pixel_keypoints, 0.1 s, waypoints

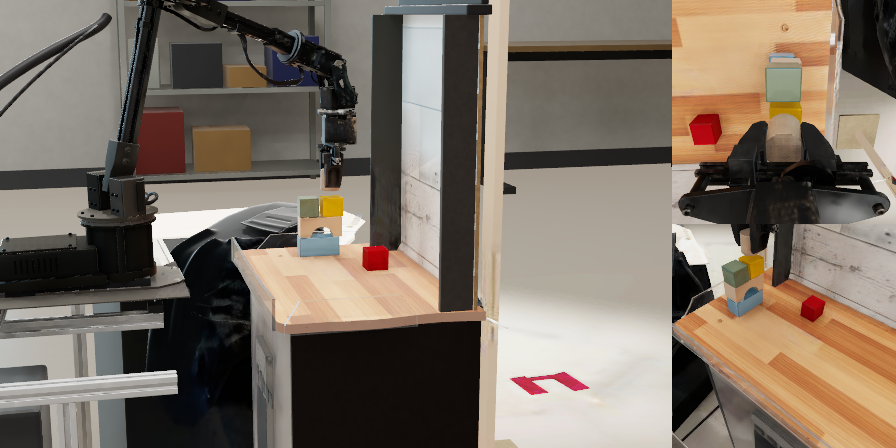R -7 -70 1536, 0 98 21, -18 -21 96, 28. Camera 357, -1 -98 -20

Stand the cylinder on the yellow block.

R497311501497434509494430492
